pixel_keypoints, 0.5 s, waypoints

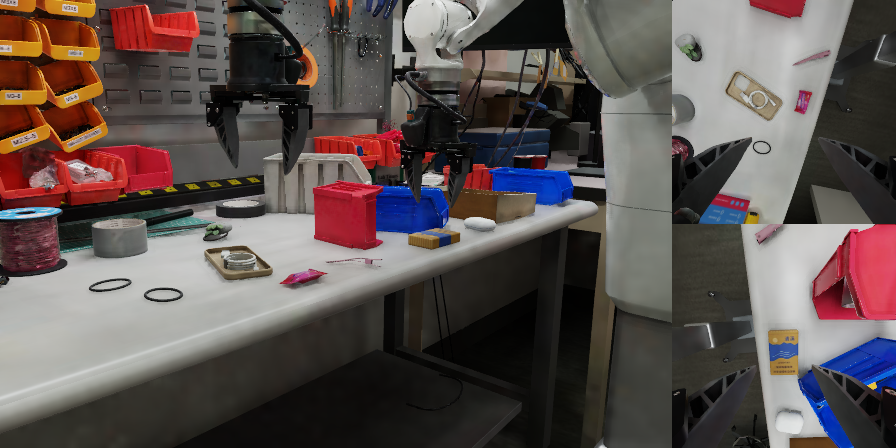R 175 -46 995, 0 98 20, -69 -15 71, 67. L -103 -81 747, 0 98 21, 85 11 -51, 82. Camera 239, 0 -98 -20

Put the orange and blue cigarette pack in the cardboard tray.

R599411506618517514580507508 L420267500
